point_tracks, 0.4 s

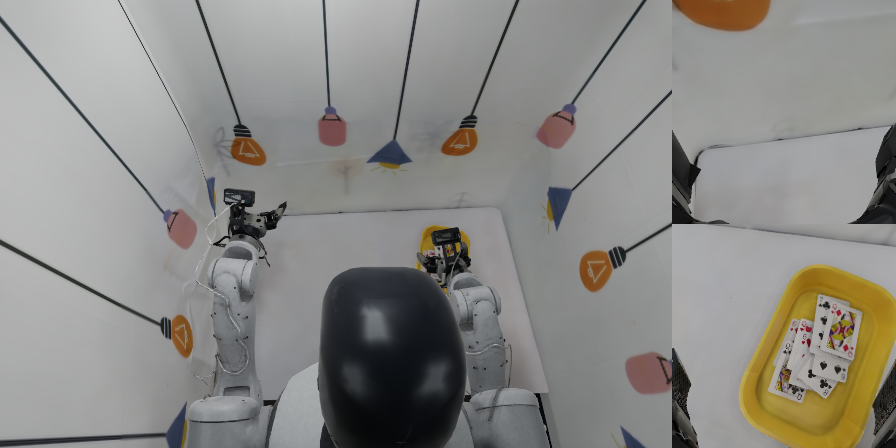R 295 74 1140, -11 -47 88, 98 -17 4, 120. L -200 -62 1067, 13 -74 66, 99 9 -9, 120. Camera 1258, -2 -45 -89
0: (454.8, 274.2, 1.035)
1: (415.1, 254.2, 1.138)
2: (462.9, 245.8, 1.143)
10: (249.0, 234.5, 0.987)
11: (286.8, 202.9, 1.060)
12: (235.8, 198.6, 1.073)

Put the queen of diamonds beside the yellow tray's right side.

0: (460.3, 258.0, 1.069)
1: (431.6, 249.1, 1.186)
2: (460.6, 246.9, 1.188)
